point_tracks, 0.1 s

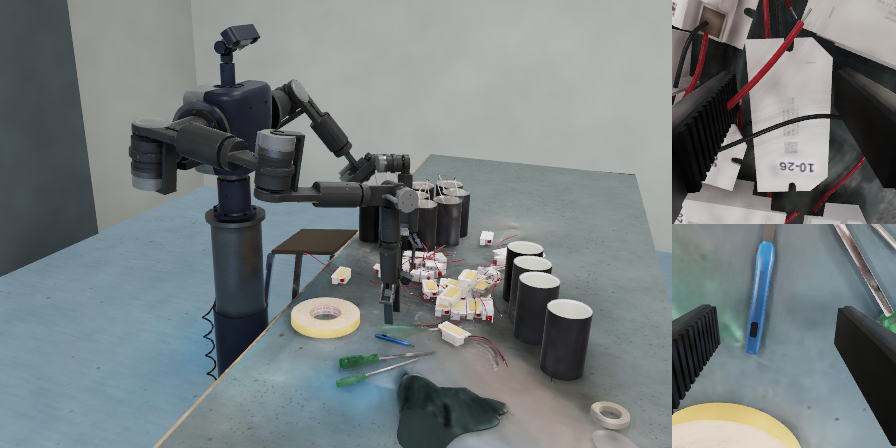R 146 237 1678, 5 94 33, -33 33 -89, 60. L 223 130 2136, 1 97 24, -100 -1 6, 53. Camera 885, 0 -94 -34
0: (391.3, 272.8, 1.638)
1: (396.1, 308.4, 1.713)
2: (388.3, 322.3, 1.642)
10: (404.2, 228.3, 2.107)
11: (392.5, 263.3, 2.138)
12: (414.5, 263.5, 2.134)

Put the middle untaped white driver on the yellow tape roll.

0: (391.2, 272.8, 1.638)
1: (396.0, 308.2, 1.714)
2: (388.3, 322.5, 1.641)
10: (404.0, 230.6, 2.108)
11: (392.7, 265.4, 2.139)
12: (413.3, 265.8, 2.136)
